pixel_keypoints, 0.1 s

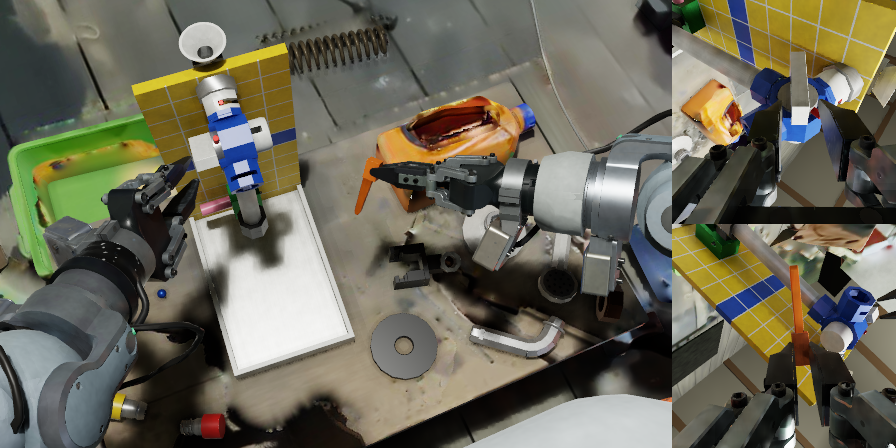R 46 -53 796, -91 -14 39, -42 30 -86, 10. L -141 -47 747, 25 -56 79, -20 -83 -53, 24. Camera 984, 0 -38 -92

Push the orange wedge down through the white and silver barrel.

R653413493537396480531407491 L297536500345393499361458502
